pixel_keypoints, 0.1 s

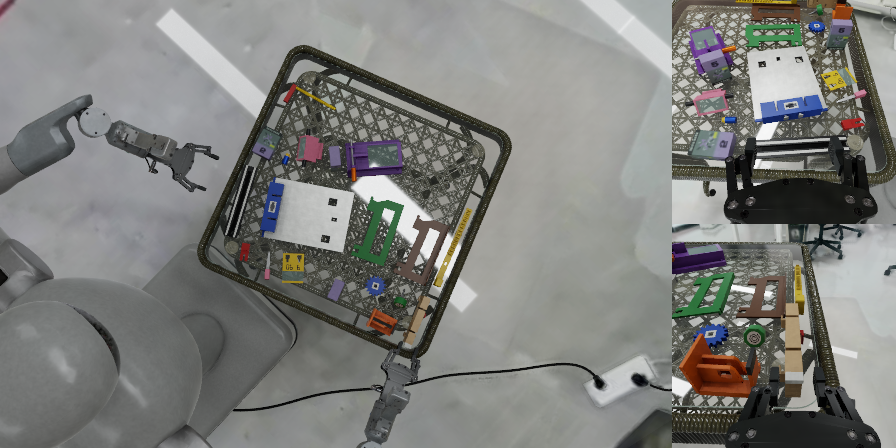R 172 308 1415, 38 -86 35, 92 39 -5, 32. L -296 -119 1327, 81 35 46, -36 93 -9, 69. Camera 1491, 0 -10 -99

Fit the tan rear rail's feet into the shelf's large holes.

R554751505562675504580685505 L321390500
